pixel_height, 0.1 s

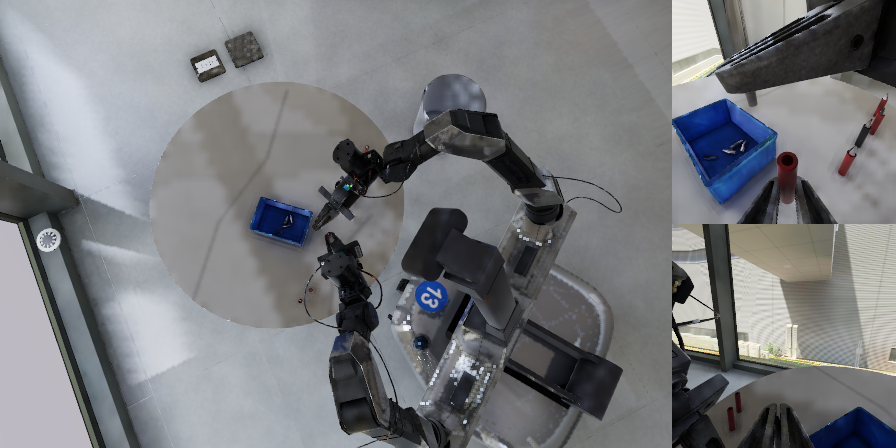R -42 922 172, -67 25 -70, -72 -1 69, 4. L -11 987 154, -33 59 74, 91 -1 41, 10. Camera 1508, 0 98 19, 100 0 0

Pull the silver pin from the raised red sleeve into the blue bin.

R304223583504516495496 L331238521500500500490
